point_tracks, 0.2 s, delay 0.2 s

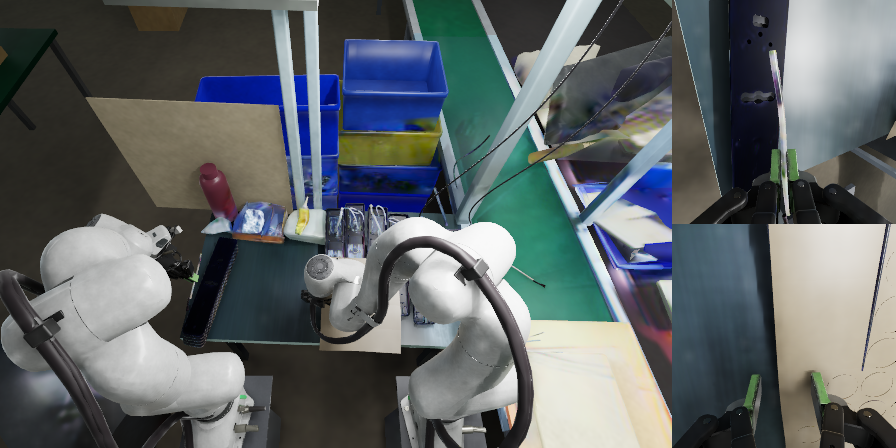R -41 264 1222, -1 46 89, 100 6 -2, 43. L -458 172 1165, 45 50 74, 89 -22 -40, 4. Camera 1197, 1 -54 -84
0: (322.7, 292.4, 1.115)
1: (314.2, 302.1, 1.223)
2: (333.1, 303.3, 1.221)
10: (162.5, 262.1, 1.076)
11: (195.4, 277.3, 1.160)
12: (189.9, 278.5, 1.169)

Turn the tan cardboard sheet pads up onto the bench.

0: (321.1, 292.9, 1.124)
1: (312.7, 302.4, 1.232)
2: (331.6, 303.6, 1.230)
10: (162.5, 262.1, 1.076)
11: (195.0, 277.5, 1.161)
12: (190.4, 278.5, 1.169)
